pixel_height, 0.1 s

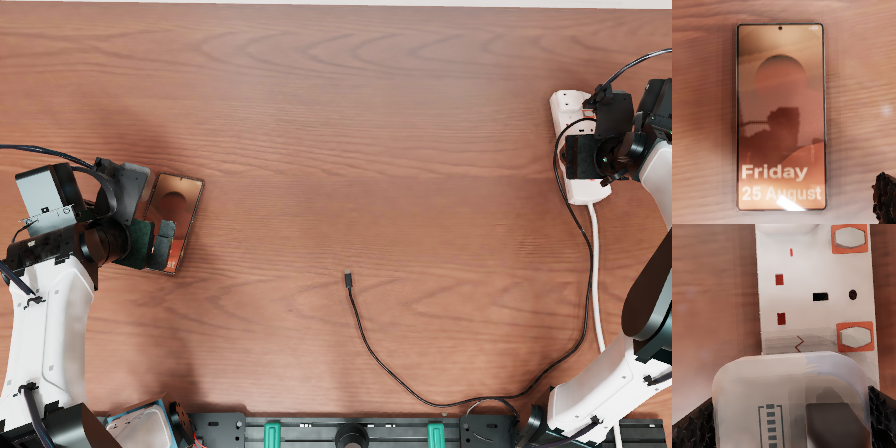R 413 834 403, -3 89 45, 100 0 6, 65. L -277 787 263, 12 88 47, 97 0 -25, 94. Camera 888, 1 95 32, 100 -1 0

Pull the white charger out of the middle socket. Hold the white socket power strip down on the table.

R575170025492500502495 L138226101500500500501
